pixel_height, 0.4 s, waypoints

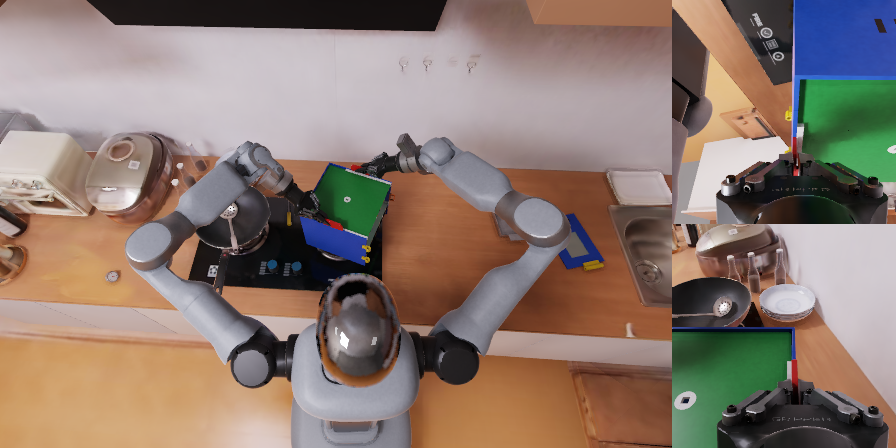R 51 965 760, -75 59 31, 39 1 92, 7. L -45 966 551, 69 65 -32, 41 1 91, 6. Camera 1257, -2 87 49, 100 2 0

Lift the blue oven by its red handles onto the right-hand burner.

R352166303503499502493 L324220300502498498494
